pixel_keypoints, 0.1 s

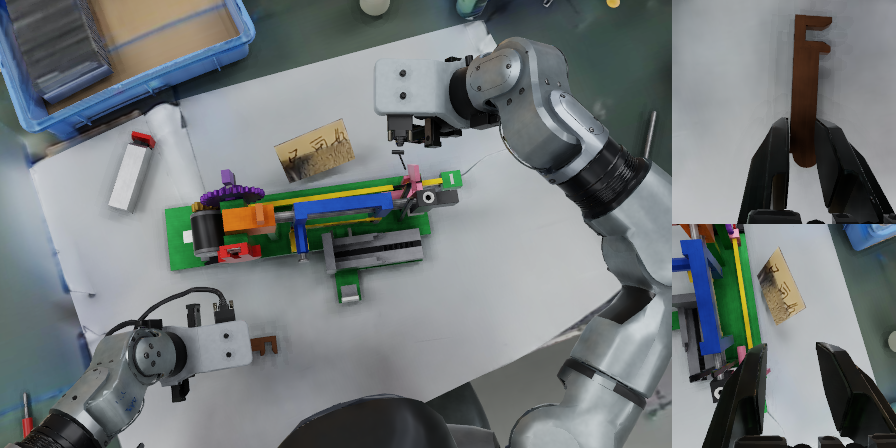R 66 -114 662, -54 6 84, 2 -100 8, 31. L -146 157 773, 36 13 92, 15 97 -20, 16. Camera 824, 0 -18 -98

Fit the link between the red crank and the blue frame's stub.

R643301500560380500561304500 L327695506386697508385673503
